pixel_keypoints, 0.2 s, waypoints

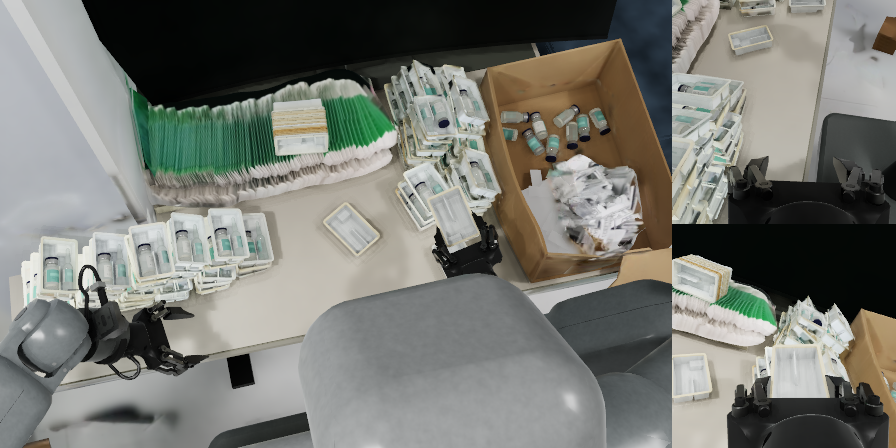R 199 -3 1299, -13 -61 78, 90 -40 -16, 60. L -226 184 1271, 56 9 83, 39 85 -35, 74. Camera 1350, 0 -39 -92

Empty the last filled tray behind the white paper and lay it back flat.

R605622544564559533606547548 L306671500373709499353627501
